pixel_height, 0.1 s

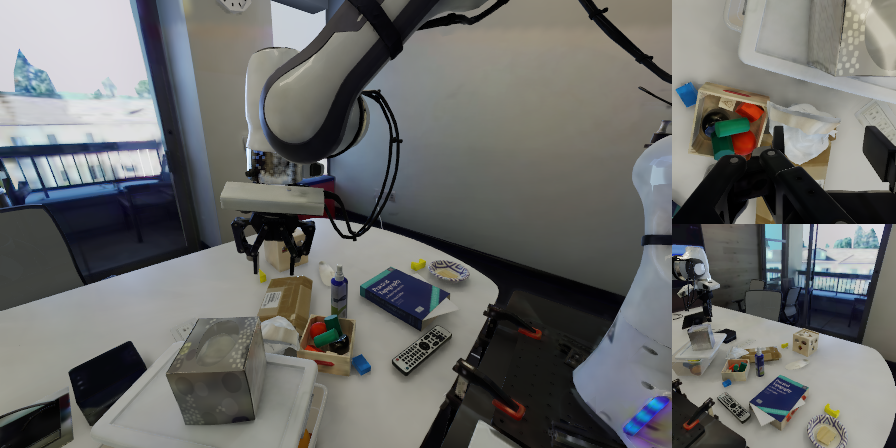R -113 262 427, -8 100 -2, -99 -8 -9, 60. Camera 590, 0 37 93, 100 0 0

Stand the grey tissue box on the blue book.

R217285332502501494501
